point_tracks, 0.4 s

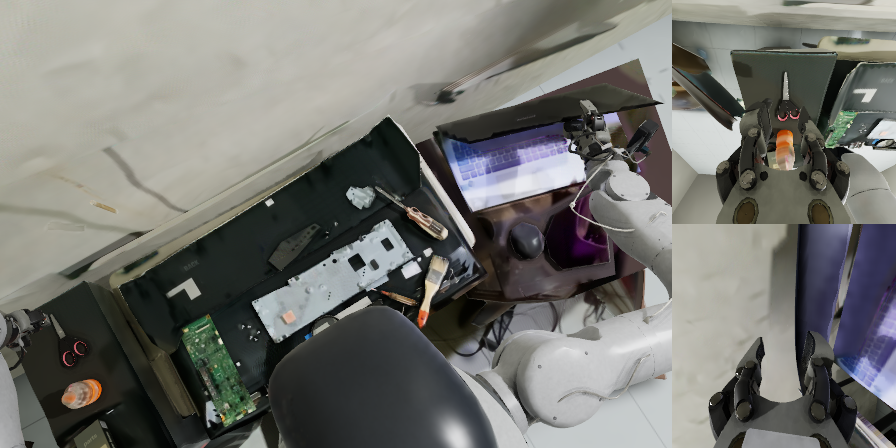R 543 -247 1207, -5 -83 56, 2 56 83, 54. L -586 199 1058, -6 14 99, 84 -53 12, 34. Camera 1251, 0 -23 -97
0: (597.3, 153.5, 1.140)
1: (585.9, 100.4, 1.177)
2: (574.1, 124.8, 1.238)
10: (1.4, 329.5, 0.940)
11: (48.0, 318.4, 1.062)
12: (23.0, 333.8, 1.055)

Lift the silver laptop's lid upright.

0: (590.8, 120.7, 1.123)
1: (581.4, 67.4, 1.158)
2: (569.6, 93.0, 1.219)
10: (1.5, 329.6, 0.940)
11: (48.0, 318.4, 1.062)
12: (22.8, 333.9, 1.055)
